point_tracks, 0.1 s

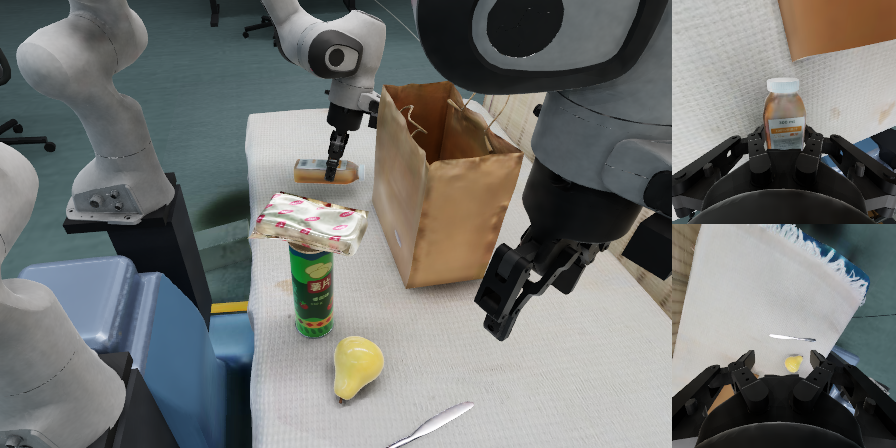R 175 73 402, -1 76 65, -82 36 -43, 85. L -10 -123 1025, -23 85 47, -11 46 -88, 53. Camera 636, 0 -76 -65
0: (579.2, 198.5, 0.324)
1: (565.6, 280.4, 0.425)
2: (491.3, 332.0, 0.379)
10: (344.1, 119.9, 0.968)
11: (329.8, 176.0, 0.993)
12: (333.5, 164.8, 1.057)

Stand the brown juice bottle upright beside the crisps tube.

0: (579.1, 198.5, 0.324)
1: (565.6, 280.4, 0.425)
2: (491.2, 331.9, 0.379)
10: (332.4, 112.1, 0.953)
11: (324.9, 168.2, 0.986)
12: (328.7, 164.4, 1.016)
